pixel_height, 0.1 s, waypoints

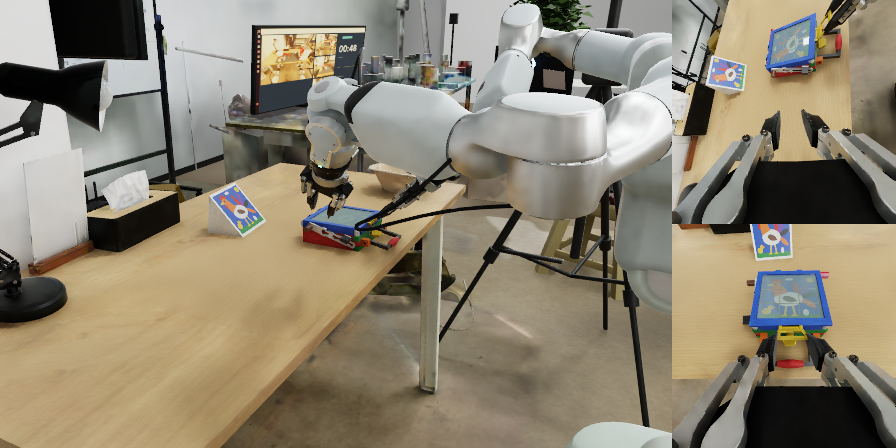R 109 409 1225, -66 67 33, 44 0 90, 41. L -29 343 1039, -12 74 66, 90 37 -25, 29. Camera 484, 0 33 94, 100 0 0

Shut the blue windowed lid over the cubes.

R384213075500500501513 L321211141501501499501
